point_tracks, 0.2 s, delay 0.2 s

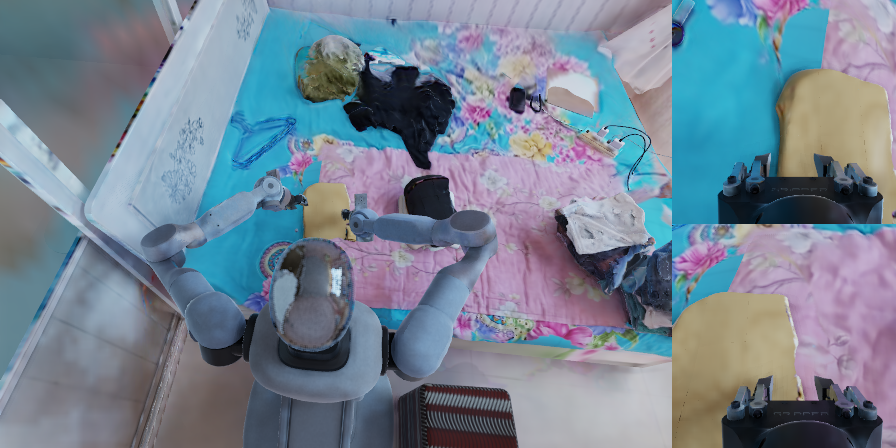R 60 -51 1451, -11 -16 98, 99 -3 10, 46. L -138 -71 1448, 28 13 95, 94 -24 -24, 49. Camera 1273, 2 -51 -86
0: (355.9, 215.3, 1.333)
1: (342.8, 211.6, 1.447)
2: (359.2, 211.1, 1.454)
10: (289.4, 200.6, 1.334)
11: (309.3, 204.0, 1.439)
12: (293.7, 208.4, 1.456)

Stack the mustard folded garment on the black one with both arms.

0: (355.0, 214.5, 1.362)
1: (342.8, 210.9, 1.476)
2: (357.9, 210.5, 1.483)
10: (292.8, 202.9, 1.363)
11: (311.7, 206.5, 1.469)
12: (297.0, 210.5, 1.485)
